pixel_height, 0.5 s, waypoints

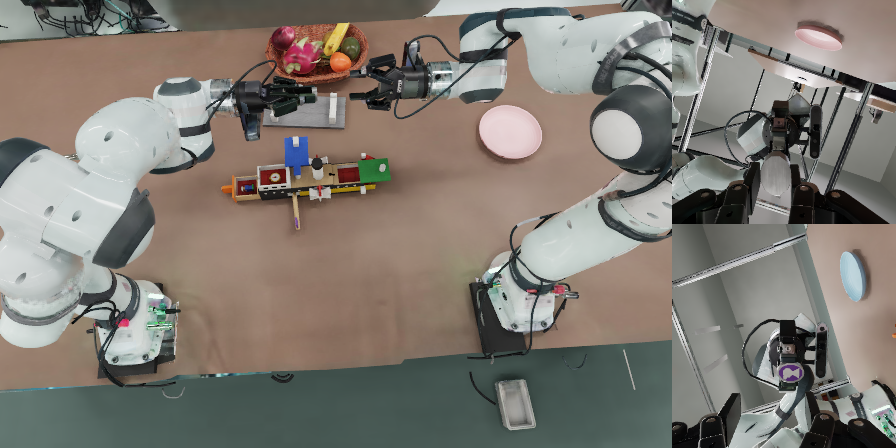R 37 771 626, -100 -1 -8, 2 96 -30, 54. L -66 783 617, 100 2 8, -8 35 93, 25. Camera 1121, 0 94 34, 100 1 0

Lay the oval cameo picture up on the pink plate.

R341088341494499499501 L309092344501499498475
